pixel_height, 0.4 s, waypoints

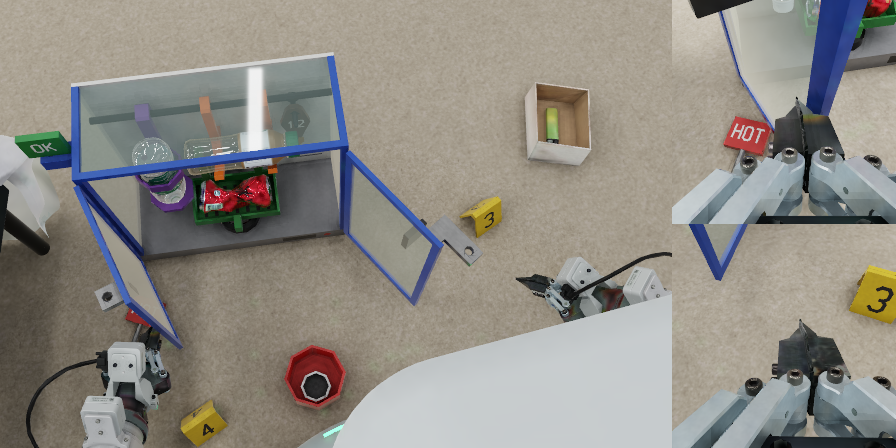R 290 1037 293, -63 66 42, 56 1 83, 0. L -270 1008 215, 2 54 84, 100 1 -3, 0. Camera 1172, 0 94 35, 100 0 0

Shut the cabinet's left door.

R455277162510480513500 L204281166502498499501
